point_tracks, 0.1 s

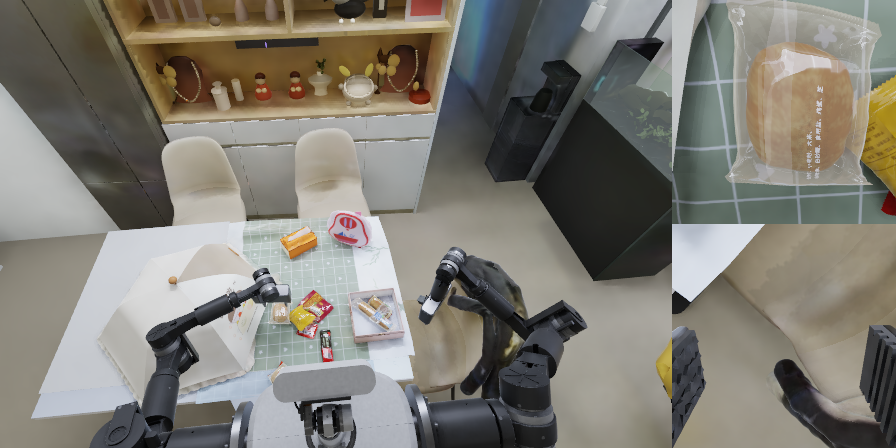R 341 331 1240, 4 64 76, 62 -62 49, 55. L -243 319 1368, 2 53 85, 100 -3 -1, 80. Camera 1342, -2 -64 -77
0: (435.6, 299.1, 1.148)
1: (424.5, 322.5, 1.221)
2: (434.3, 307.1, 1.258)
10: (270.2, 292.4, 1.266)
11: (288.1, 302.8, 1.368)
12: (263.3, 303.5, 1.368)

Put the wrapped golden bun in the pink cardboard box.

0: (435.7, 299.1, 1.148)
1: (424.5, 322.6, 1.221)
2: (434.5, 307.1, 1.258)
10: (270.2, 292.6, 1.268)
11: (288.2, 303.0, 1.369)
12: (263.5, 303.7, 1.370)
